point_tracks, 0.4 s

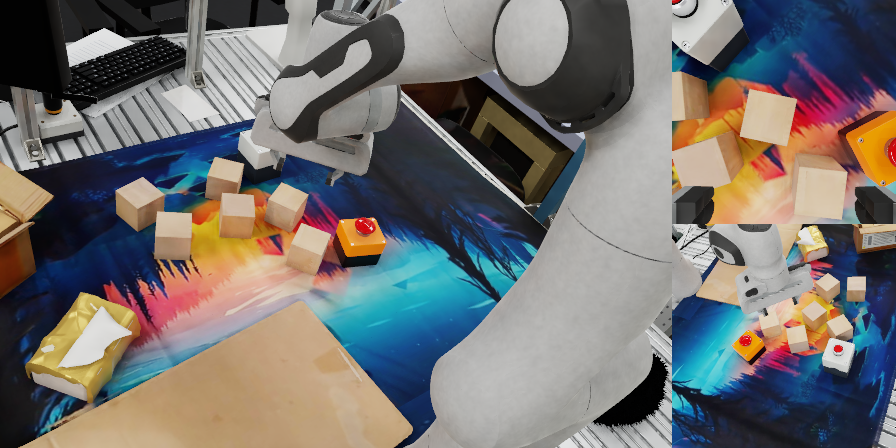R -53 -91 990, -23 69 68, 96 28 4, 78. Camera 789, 23 -69 -68
0: (319.9, 113.7, 0.908)
1: (277.6, 162.8, 0.988)
2: (332.3, 179.1, 0.992)

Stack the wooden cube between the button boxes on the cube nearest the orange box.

0: (307.3, 119.1, 0.965)
1: (269.9, 162.6, 1.051)
2: (318.9, 183.1, 1.043)
